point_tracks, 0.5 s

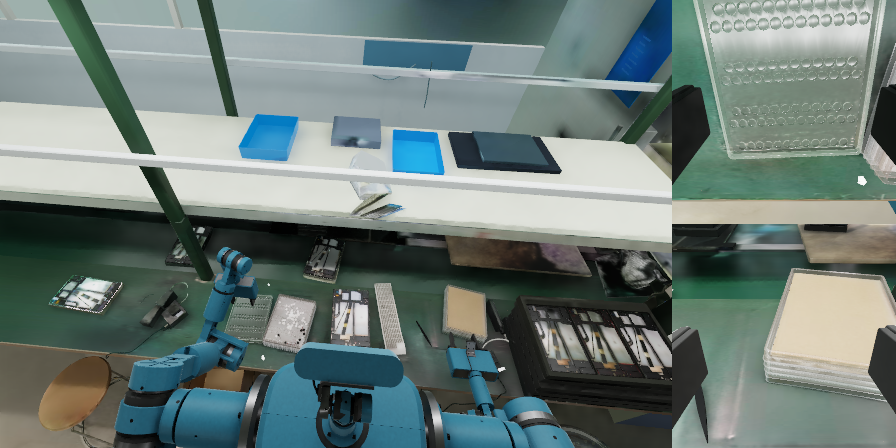R 463 417 1137, 9 -46 88, 100 7 -7, 72. L -369 307 1231, -2 68 73, 99 9 -6, 72. Camera 1252, 2 -67 -74
0: (471.8, 366.1, 1.032)
1: (449.4, 336.5, 1.140)
2: (475.1, 339.0, 1.134)
10: (236.6, 284.9, 1.144)
11: (254.4, 302.4, 1.229)
12: (231.7, 300.0, 1.234)

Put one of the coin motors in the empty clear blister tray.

10: (247.7, 293.1, 1.122)
11: (258.4, 309.5, 1.209)
12: (248.8, 308.4, 1.211)
